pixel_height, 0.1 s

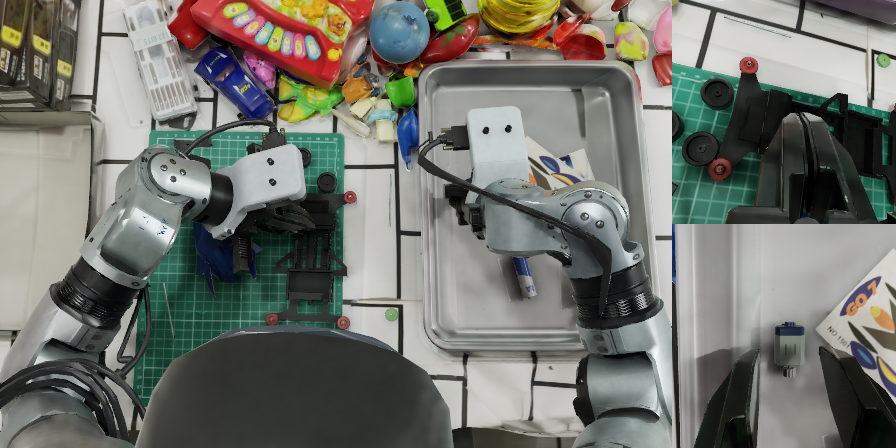R 147 695 157, -2 93 37, 100 0 4, 32. L -32 687 121, 73 68 -9, 10 -23 -97, 0. Camera 734, 0 98 17, 100 0 0

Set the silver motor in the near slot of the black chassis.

R474194027494501499499 L305224047500500500500
